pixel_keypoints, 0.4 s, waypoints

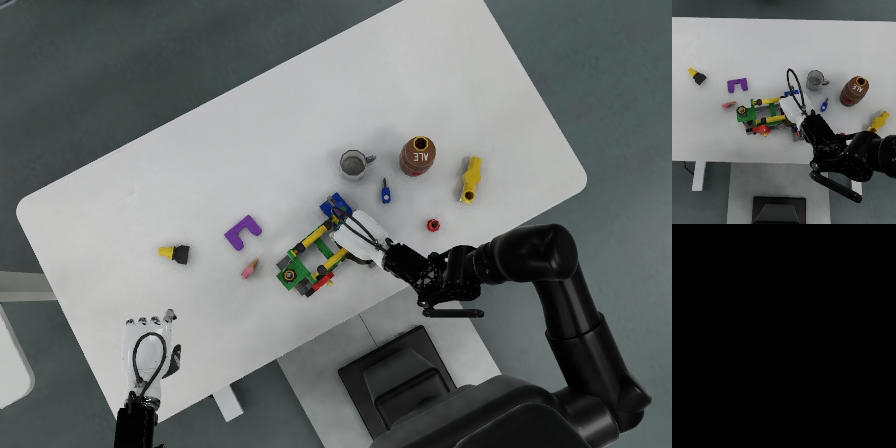R 16 58 1294, -50 49 72, -63 -77 9, 13, tips -66 138 177, -68 168 194, -65 125 143, -84 131 131, -103 137 120. L -292 200 1124, 32 -11 94, -14 -99 -7, 46, tips 38 106 195, 40 184 209, 45 124 155, 66 127 146, 87 134 139. Camera 1395, 0 -11 -99

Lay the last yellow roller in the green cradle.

R536501500508548500503537499t500500500 L301692500339634500344691500t500501500i500499500
